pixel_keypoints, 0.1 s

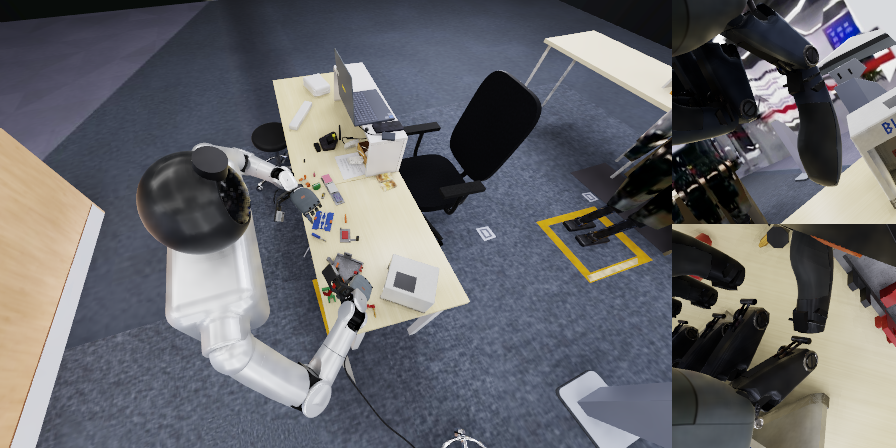R 24 248 995, -46 45 77, 48 -60 64, 43, tips 22 89 51, 7 154 133, -22 86 78, -43 102 82, -63 120 75. L -111 -21 1074, 41 61 68, -48 -48 73, 40, tips 20 -58 59, 15 -141 138, -18 -101 59, -38 -117 63, -56 -130 67. Camera 1081, 0 -56 -83

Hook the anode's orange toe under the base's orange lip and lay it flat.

R523579507502594516505587489i500500500 L459464495473489489477497495
